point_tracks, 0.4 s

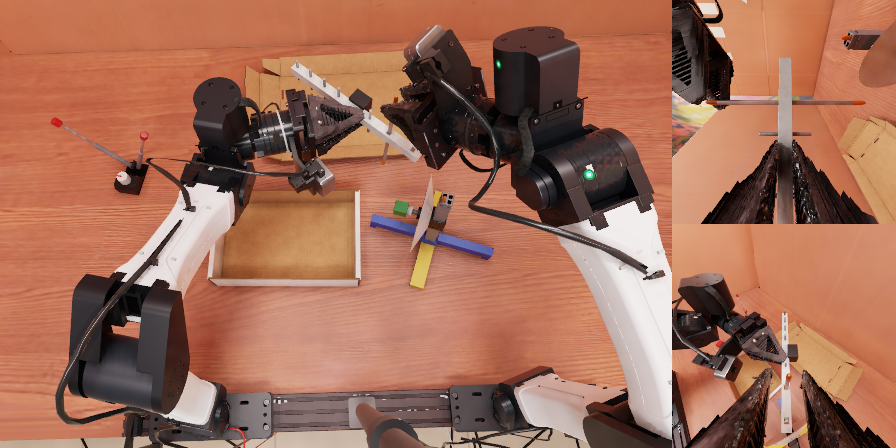R 79 -145 575, -64 -37 67, 66 -72 23, 29. L 24 -148 667, 97 -21 8, 0 34 94, 14. Camera 885, -1 -33 -95
0: (486.5, 127.6, 0.495)
1: (388.6, 117.1, 0.569)
2: (413.9, 90.4, 0.581)
10: (268.2, 135.1, 0.657)
11: (352.6, 124.6, 0.682)
12: (353.4, 111.2, 0.651)

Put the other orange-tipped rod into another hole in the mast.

0: (478.7, 127.4, 0.506)
1: (383.6, 118.4, 0.581)
2: (409.2, 92.2, 0.593)
10: (269.8, 138.0, 0.651)
11: (356.4, 130.3, 0.666)
12: (357.0, 122.6, 0.648)
